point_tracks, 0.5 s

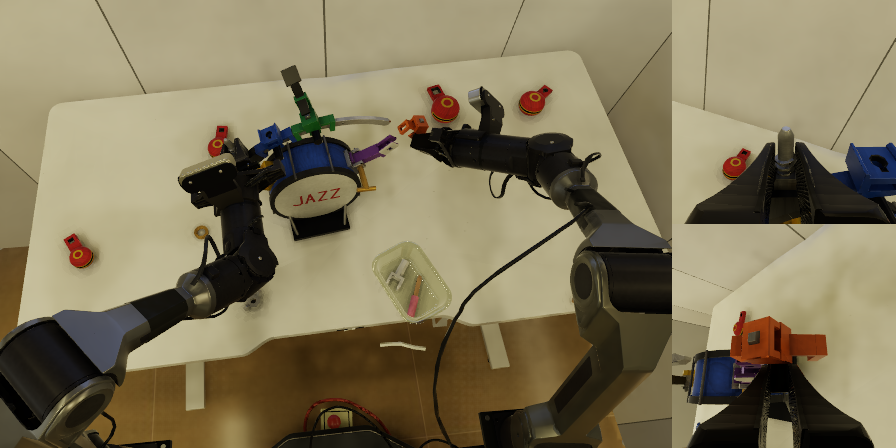R 147 -139 848, -72 -22 66, 64 18 75, 13. L -158 -115 765, -19 -81 56, 93 -33 -16, 14. Camera 868, -1 -43 -90
0: (485.6, 151.4, 0.769)
1: (416.6, 140.2, 0.836)
2: (426.3, 146.0, 0.860)
10: (240.2, 210.9, 0.698)
11: (243.7, 145.6, 0.762)
12: (223.9, 153.5, 0.768)

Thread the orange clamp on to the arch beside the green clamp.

0: (485.4, 149.7, 0.765)
1: (416.8, 139.5, 0.834)
2: (422.5, 143.1, 0.849)
10: (240.2, 210.9, 0.698)
11: (239.6, 147.2, 0.763)
12: (228.0, 151.8, 0.766)
